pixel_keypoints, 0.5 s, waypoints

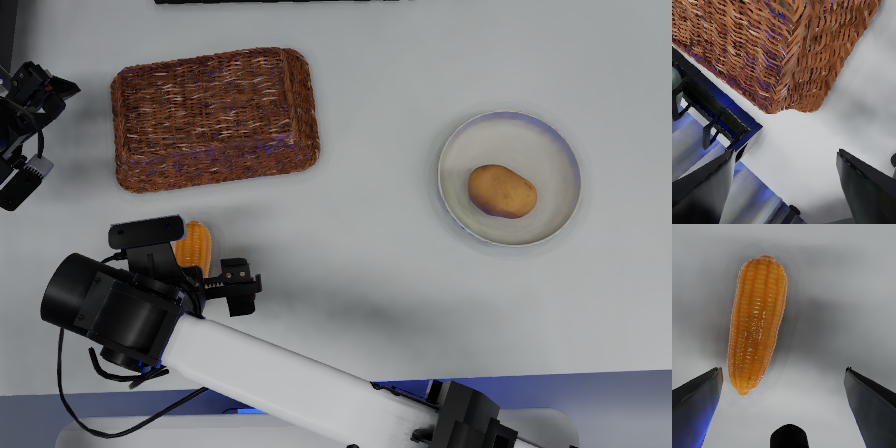R -160 71 682, -3 -8 100, 99 -14 1, 72. L -334 -144 708, 32 -40 86, -74 46 49, 62. Camera 788, -1 -24 -97

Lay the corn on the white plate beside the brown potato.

R322630528308596522390586523 L142359500206347498239292501
